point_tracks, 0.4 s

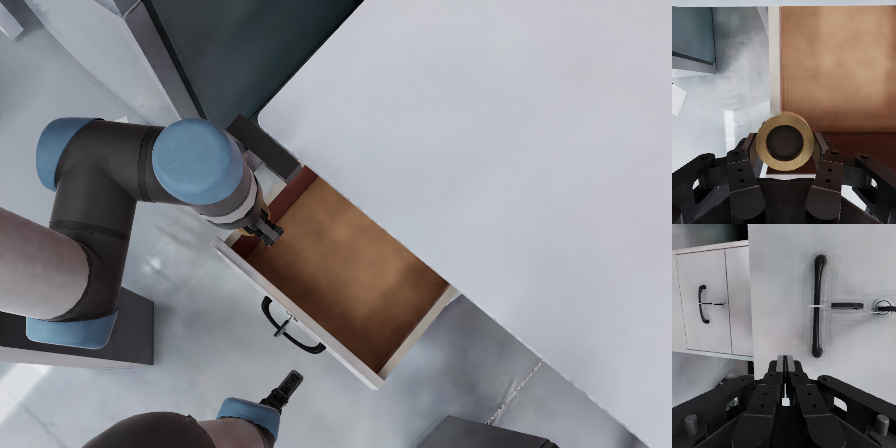R -66 232 1023, 58 -65 49, 22 -45 -87, 1. L -117 -11 932, 4 17 98, 76 64 -14, 48. Camera 1585, 0 -23 -97
0: (236.3, 451.7, 0.964)
1: (288.9, 386.4, 1.032)
2: (291.3, 382.7, 1.014)
10: (229.9, 196.8, 0.814)
11: (266.2, 232.3, 0.927)
12: (227.9, 199.6, 0.937)

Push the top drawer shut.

0: (223.8, 429.6, 0.991)
1: (279.5, 369.7, 1.055)
2: (281.3, 366.1, 1.038)
10: (207.8, 177.1, 0.820)
11: (236.5, 204.9, 0.936)
12: (220.8, 191.5, 0.940)
